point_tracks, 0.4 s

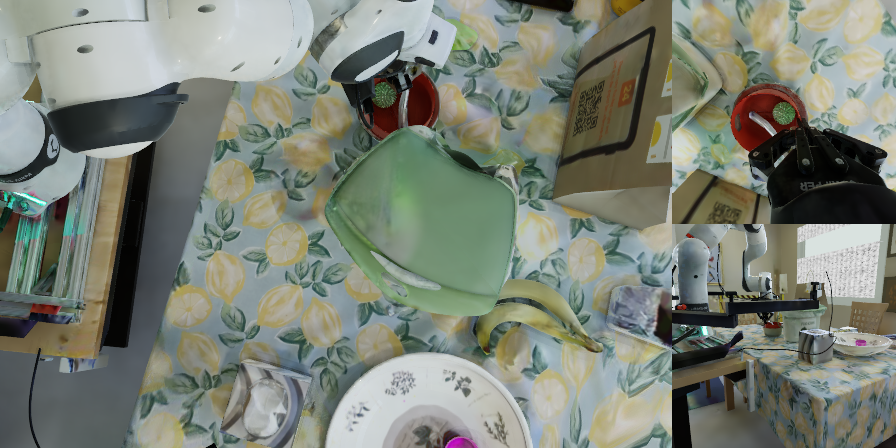R 84 -260 1230, 0 13 99, -41 -91 12, 5. Camera 1265, 0 -14 -99
0: (390.5, 44.7, 1.111)
1: (388.4, 77.8, 1.228)
2: (382.3, 64.8, 1.231)

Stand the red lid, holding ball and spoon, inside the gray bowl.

0: (392.3, 42.0, 1.112)
1: (389.3, 74.8, 1.229)
2: (384.4, 64.4, 1.232)
